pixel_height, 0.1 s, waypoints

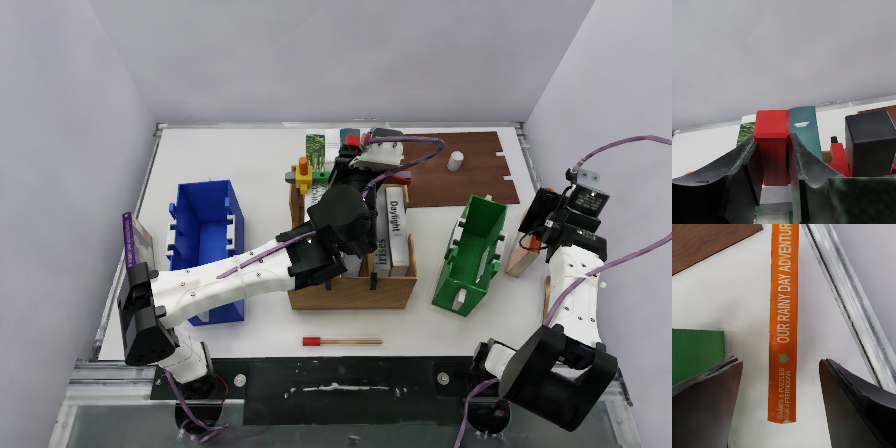R 466 777 457, 33 65 69, 91 -1 -42, 56. L 25 526 462, 1 -11 99, 98 22 2, 20. Camera 944, 0 86 51, 100 0 0

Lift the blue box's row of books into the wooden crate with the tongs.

R546227167500500500499 L340148416502501497480
